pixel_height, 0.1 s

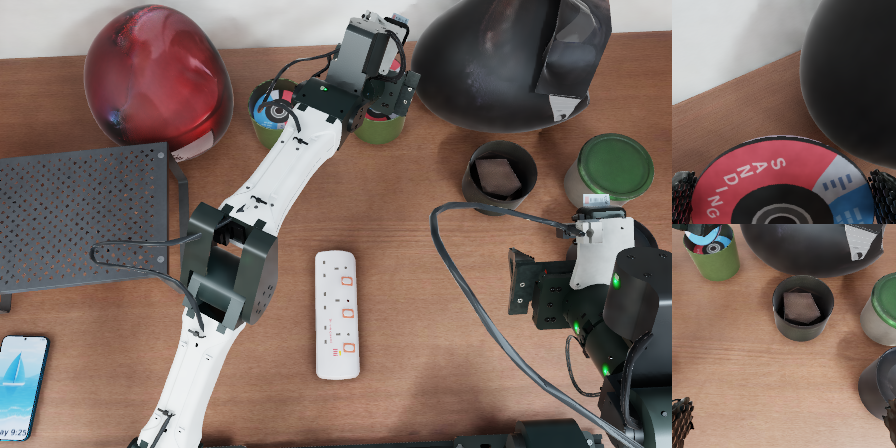R 247 617 195, -4 64 76, 100 0 5, 91. L 67 766 556, 34 65 68, 90 0 -44, 89. Camera 909, -1 93 36, 100 1 0

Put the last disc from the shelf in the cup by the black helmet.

R557255291500500500501 L382080125498500501483
